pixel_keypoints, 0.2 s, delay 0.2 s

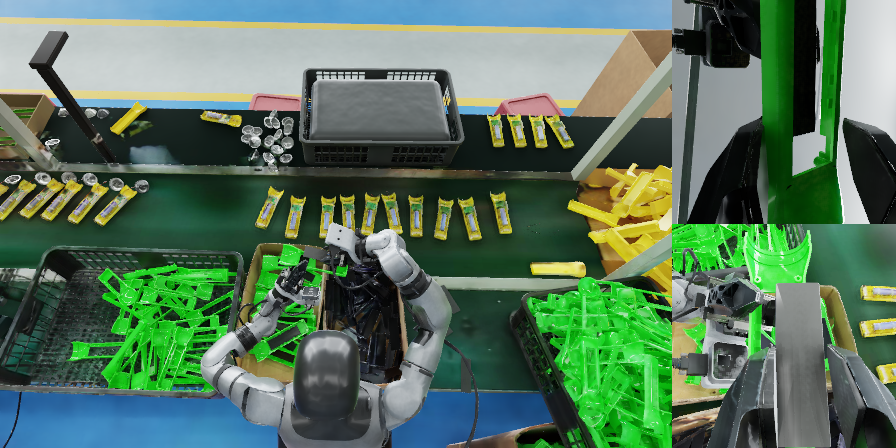R -24 72 951, -77 16 61, 20 -86 47, 28. L -73 85 970, 53 -75 -40, 9 -42 90, 39. Camera 1197, 1 -51 -86

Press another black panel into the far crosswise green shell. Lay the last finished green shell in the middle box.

R526543500483570496488535503 L447603500471550482469556519
